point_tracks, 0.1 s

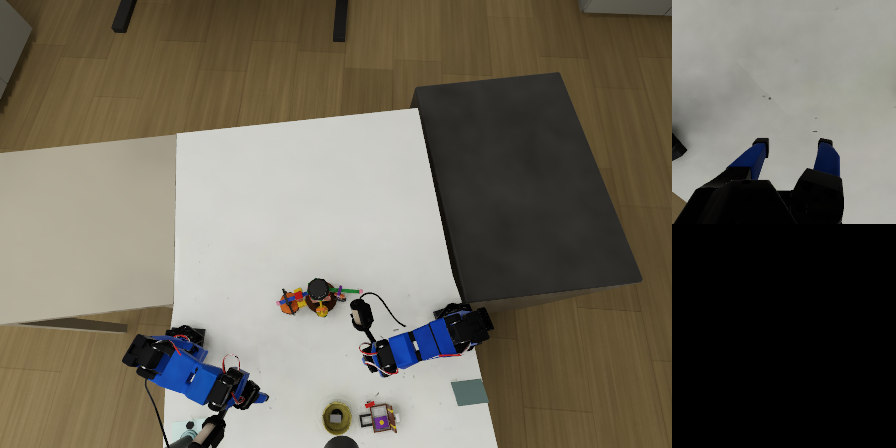R 82 291 788, 0 34 94, 92 -37 14, 27. L -175 336 734, 5 35 94, 86 47 -22, 45. Camera 894, -1 -33 -94
0: (379.9, 357.0, 0.675)
1: (363.6, 360.9, 0.785)
2: (383.1, 351.8, 0.791)
10: (231.9, 393.6, 0.622)
11: (263.5, 397.1, 0.727)
12: (237.9, 379.2, 0.741)

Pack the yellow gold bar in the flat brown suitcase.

0: (380.5, 352.4, 0.678)
1: (364.3, 356.3, 0.789)
2: (384.0, 348.4, 0.794)
10: (231.9, 393.5, 0.622)
11: (263.7, 397.1, 0.727)
12: (237.8, 379.1, 0.741)
